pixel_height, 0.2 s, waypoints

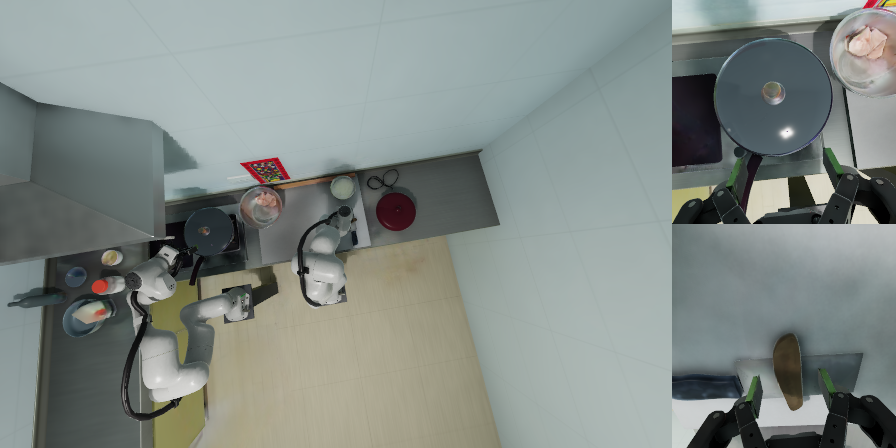R 73 1440 268, 9 100 2, -25 1 97, 68. L -818 1125 63, -6 90 44, 98 -3 19, 88. Camera 1507, 0 99 17, 100 0 0

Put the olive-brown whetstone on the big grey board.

R348222042500500501491
